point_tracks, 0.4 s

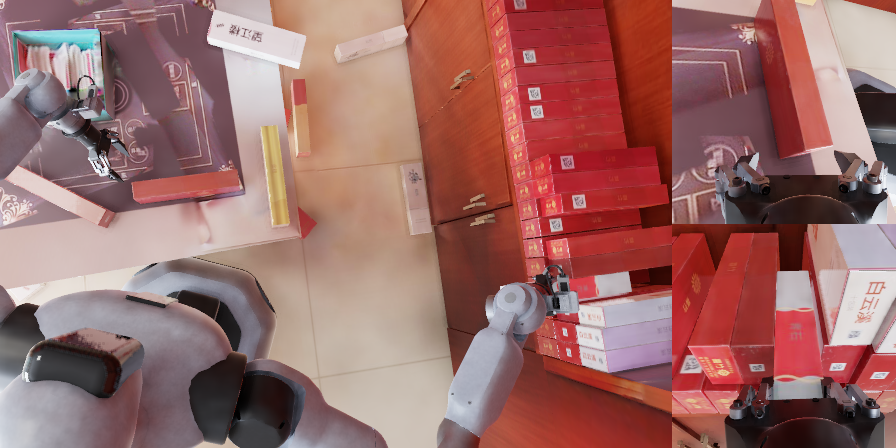R 521 156 1253, 59 0 81, 12 99 -8, 44. L -556 -147 1398, 29 47 83, 3 86 -50, 85. Camera 1573, 15 -9 -98
0: (543.2, 295.9, 1.156)
1: (555.0, 276.5, 1.255)
2: (559.3, 303.7, 1.250)
10: (94.5, 140.6, 1.298)
11: (121.4, 184.6, 1.372)
12: (128.2, 152.3, 1.425)

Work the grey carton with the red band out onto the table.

0: (509.1, 297.7, 1.139)
1: (524.3, 279.7, 1.238)
2: (527.8, 302.1, 1.234)
10: (47.5, 150.5, 1.257)
11: (71.2, 191.7, 1.349)
12: (85.4, 155.6, 1.384)
